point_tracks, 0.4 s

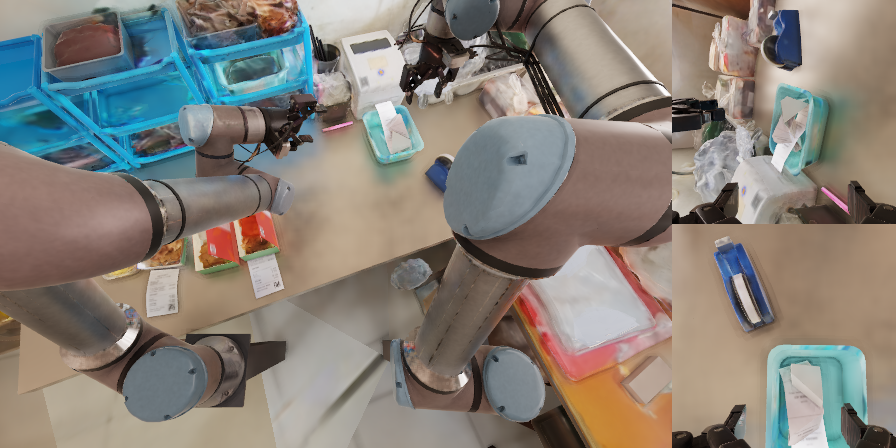R 234 -341 751, 2 46 89, -96 25 -11, 78. L -47 -259 718, 73 -24 64, -43 56 71, 87. Camera 777, 2 -37 -93
0: (435.8, 53.7, 0.645)
1: (438.8, 94.5, 0.757)
2: (405.5, 101.8, 0.746)
10: (278.0, 125.0, 0.642)
11: (310.6, 140.3, 0.757)
12: (326.4, 106.3, 0.680)

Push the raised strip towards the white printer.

0: (448.3, 42.5, 0.617)
1: (447.4, 83.4, 0.734)
2: (413.0, 90.7, 0.723)
10: (278.0, 124.9, 0.642)
11: (310.6, 140.2, 0.756)
12: (326.4, 106.2, 0.680)
